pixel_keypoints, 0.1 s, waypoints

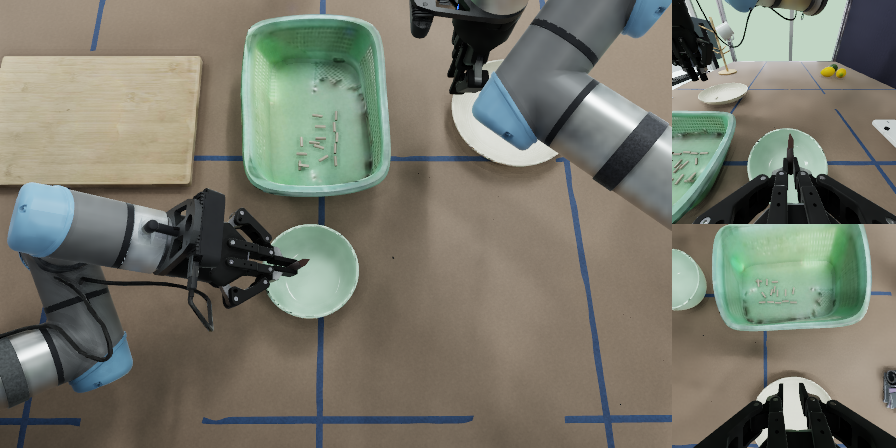R 174 -208 790, -5 34 94, 0 -94 34, 26. L -67 58 743, 81 21 54, -1 94 -35, 11. Camera 796, 1 -35 -94

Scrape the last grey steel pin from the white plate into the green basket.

R693215593666305583664277577 L368540500451576502451553498
